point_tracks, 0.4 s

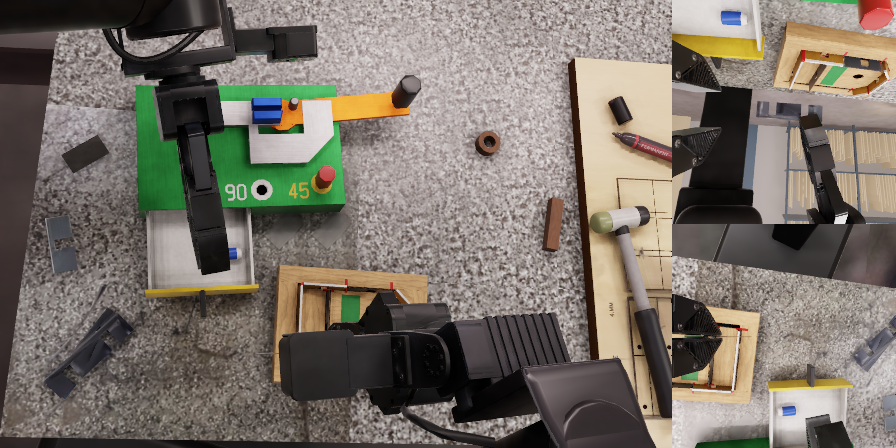R 0 120 788, -42 12 90, -5 -99 11, 1. L -115 31 771, 14 98 13, 24 9 -97, 33. Camera 866, 18 -23 -96
0: (398.7, 353.6, 0.680)
1: (337.0, 362.3, 0.786)
2: (335.9, 339.5, 0.789)
10: (190.4, 128.2, 0.755)
11: (214.7, 261.3, 0.745)
12: (209.2, 253.7, 0.796)

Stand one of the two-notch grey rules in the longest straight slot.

0: (438.5, 357.6, 0.689)
1: (376.4, 375.6, 0.795)
2: (376.5, 354.5, 0.800)
10: (190.0, 123.4, 0.755)
11: (214.6, 256.6, 0.745)
12: (208.9, 248.9, 0.797)
